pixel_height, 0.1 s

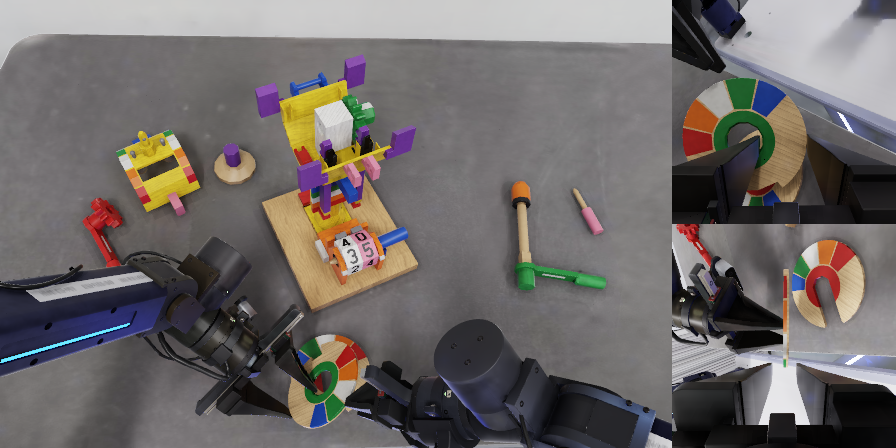R 40 580 110, -72 68 12, 64 73 -23, 21. L -33 639 130, 72 56 -42, -68 44 -58, 39. Camera 700, 2 86 51, 100 -2 0

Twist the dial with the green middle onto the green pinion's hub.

R360406119500500500501 L297398061500500500461
